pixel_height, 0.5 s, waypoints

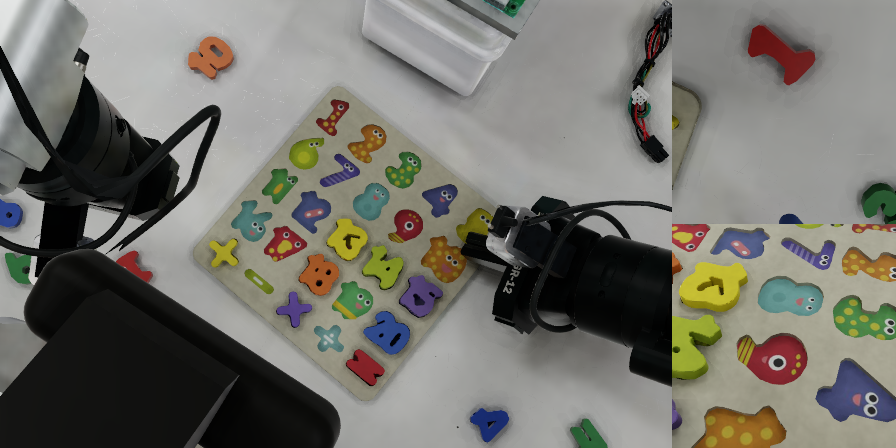R 138 806 122, -75 57 34, 42 0 91, 0. L -185 727 168, 8 100 -1, -97 8 25, 38. Camera 826, 0 98 18, 100 0 0

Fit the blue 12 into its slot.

R482252017499500499500 L248204052493458495489
